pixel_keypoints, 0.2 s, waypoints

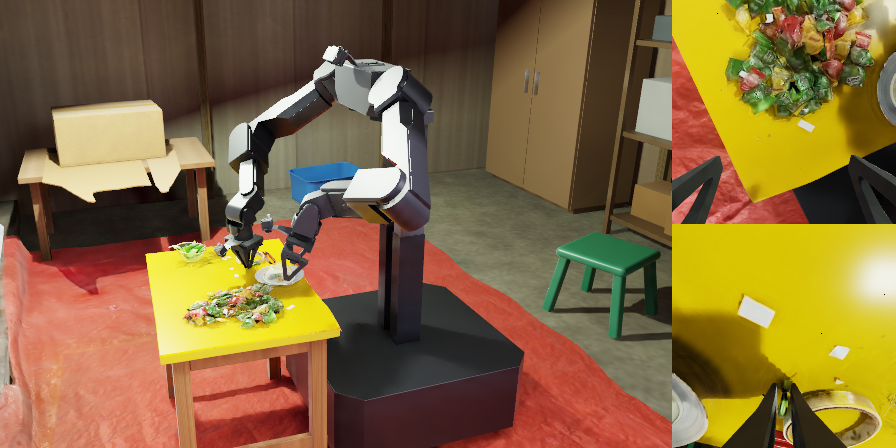R -260 118 1984, 8 89 44, -78 -22 59, 10. L -112 109 1673, -33 88 35, 9 -34 93, 99. Base. Camera 807, 0 -94 -34

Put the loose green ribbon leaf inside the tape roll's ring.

R407506500415561501410559498 L470503500459550502452581498 B500500500
